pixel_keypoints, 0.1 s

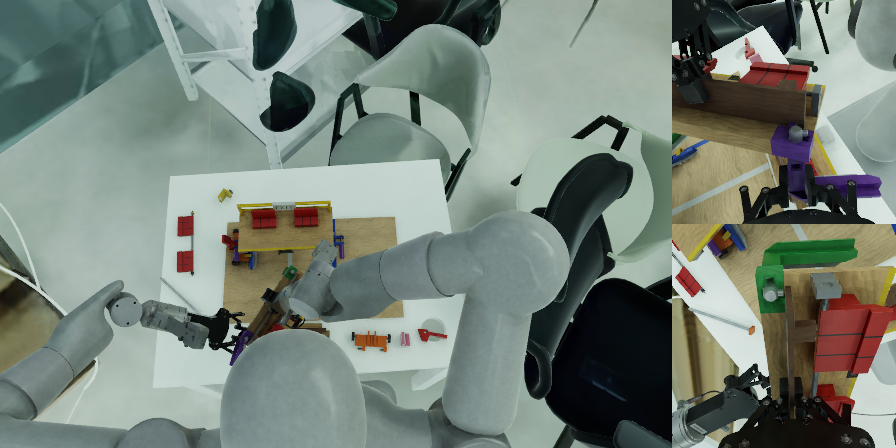R -130 180 1064, -37 27 89, 80 58 16, 4. L -211 247 1117, 84 29 45, -27 96 -13, 15. Camera 1278, -1 -40 -92

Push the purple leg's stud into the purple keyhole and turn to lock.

R456615500436622500443629500 L352663497406672501407659498
